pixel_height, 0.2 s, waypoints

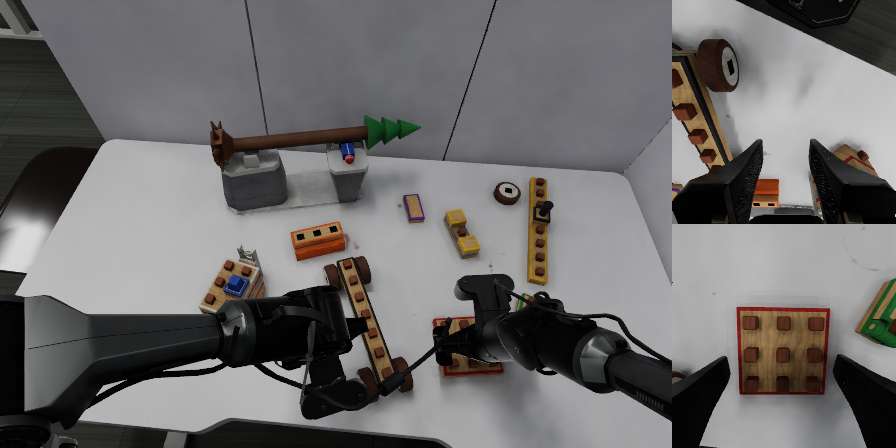R 217 656 226, -1 96 26, 100 0 6, 99. L -34 610 208, -7 97 23, -96 0 -29, 45. Camera 697, 0 82 57, 100 0 0

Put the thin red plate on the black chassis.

R472344034500501500501 L313345088500500500501
